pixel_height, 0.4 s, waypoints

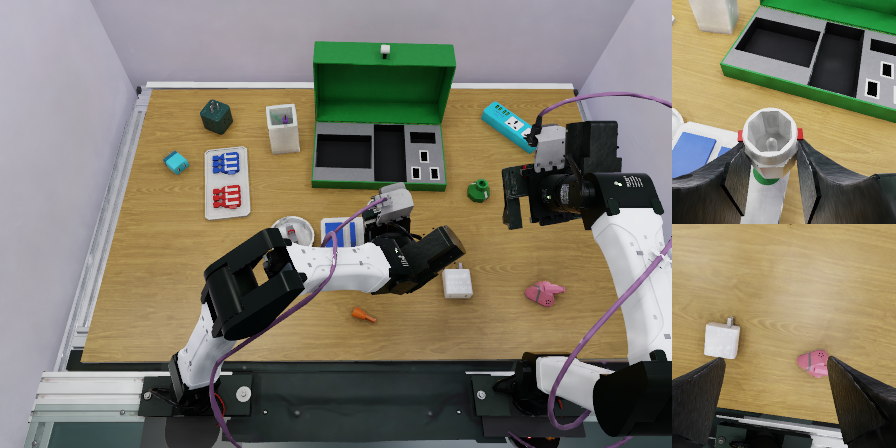R 342 742 447, -11 82 56, 98 0 19, 82. L 78 829 495, -29 17 94, 95 -4 30, 34. Camera 947, 0 87 49, 100 0 0

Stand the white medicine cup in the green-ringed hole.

R528212205500500500501 L372218108497501502466
